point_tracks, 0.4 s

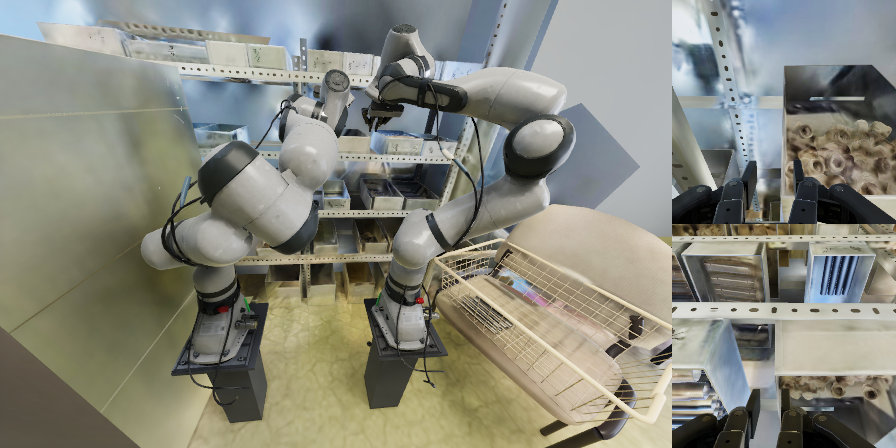R 159 -410 925, -9 39 92, -99 1 -10, 23. L -39 -399 928, -12 -4 99, 99 -1 12, 35. Camera 516, 5 -87 -50
0: (381.1, 102.7, 0.815)
1: (378.1, 128.3, 0.927)
2: (368.4, 127.9, 0.923)
10: (329.4, 118.7, 0.809)
11: (333.3, 131.2, 0.931)
12: (320.4, 130.7, 0.924)

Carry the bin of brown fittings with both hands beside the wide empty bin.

0: (378.1, 106.2, 0.845)
1: (375.1, 130.2, 0.957)
2: (365.8, 129.9, 0.953)
10: (330.5, 121.3, 0.870)
11: (334.1, 132.7, 0.993)
12: (321.9, 132.2, 0.986)
